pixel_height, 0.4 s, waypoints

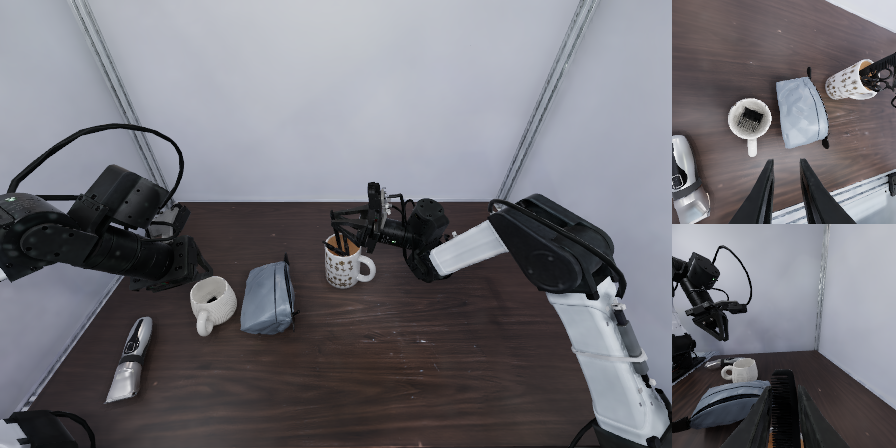R 6 396 500, -97 -18 14, 15 -3 99, 24. L -242 390 341, 28 83 48, 94 -33 2, 23. Camera 578, 0 63 78, 100 0 0

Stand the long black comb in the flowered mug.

R339220183501500501513 L200273188500500500499
